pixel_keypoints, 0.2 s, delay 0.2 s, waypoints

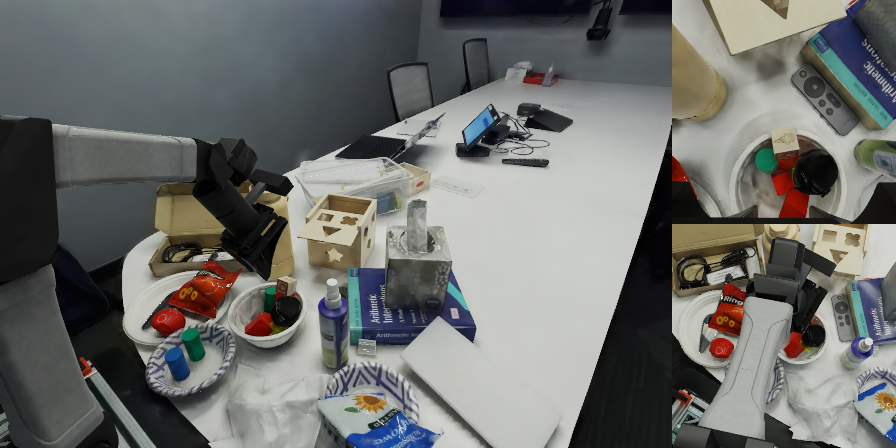R -148 88 651, 39 61 69, 74 25 -63, 44. Camera 558, -3 -85 -52

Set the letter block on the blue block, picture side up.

R411493537424552523447566533
